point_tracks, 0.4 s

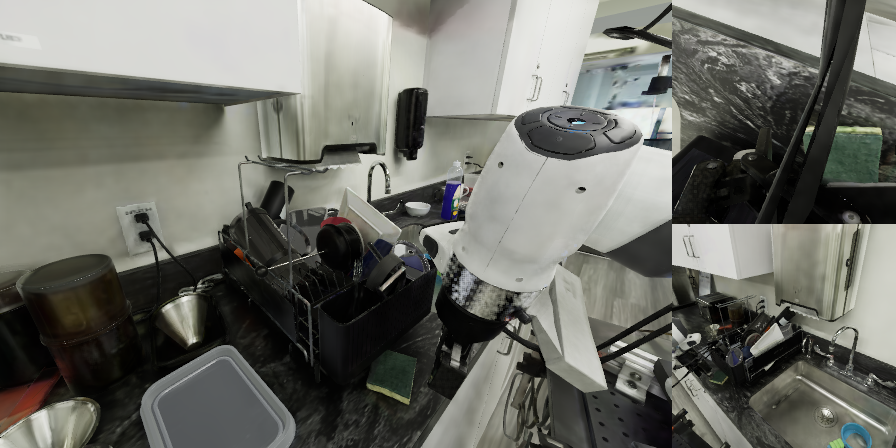R 161 201 390, 0 78 62, -49 54 -68, 88. Camera 402, -1 -94 -34
0: (467.1, 311.7, 0.315)
1: (448.9, 327.4, 0.427)
2: (433.7, 391.9, 0.353)

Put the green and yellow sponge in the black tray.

0: (463.1, 321.1, 0.335)
1: (425.8, 334.4, 0.448)
2: (412.9, 394.4, 0.364)
